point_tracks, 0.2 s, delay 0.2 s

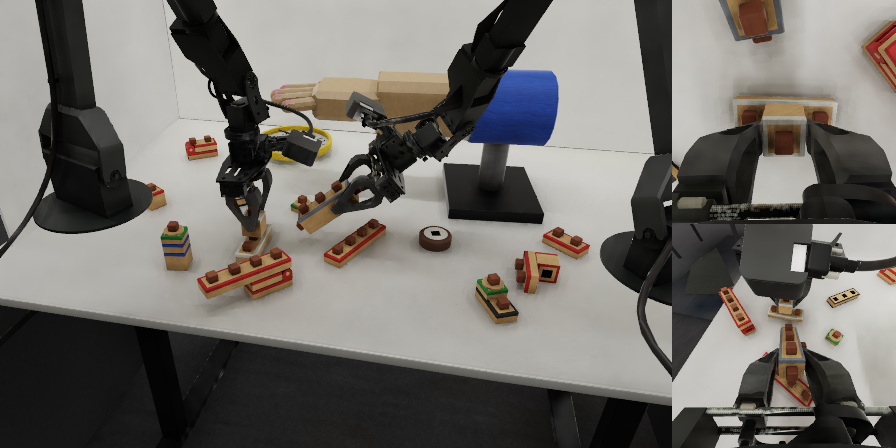R 10 -39 822, -77 55 32, -2 -52 85, 31. L -130 -14 831, 4 86 51, -15 51 -85, 31. Camera 476, 0 -86 -52
0: (406.0, 152.4, 0.783)
1: (343.1, 207.1, 0.800)
2: (342.2, 191.1, 0.844)
10: (242.3, 142.5, 0.771)
11: (247.6, 223.2, 0.810)
12: (256.9, 207.2, 0.853)

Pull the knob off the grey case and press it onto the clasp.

0: (406.1, 152.4, 0.783)
1: (343.0, 202.1, 0.813)
2: (342.6, 195.8, 0.830)
10: (242.8, 147.1, 0.773)
11: (250.3, 222.3, 0.825)
12: (254.0, 215.9, 0.842)
